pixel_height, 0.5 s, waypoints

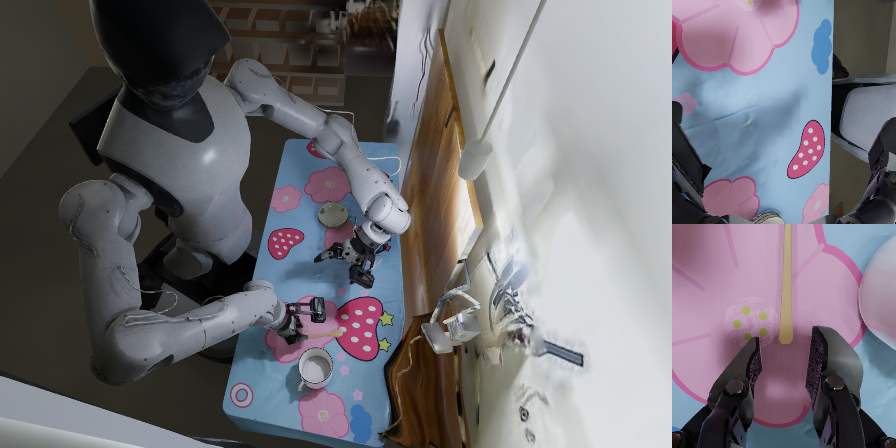R -101 1079 358, 37 93 1, 13 -4 -99, 34. L -7 952 500, -64 70 -33, -76 -64 12, 121. Camera 1117, 1 82 58, 100 -1 0

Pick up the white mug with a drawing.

R298330069500501499501 L332272165
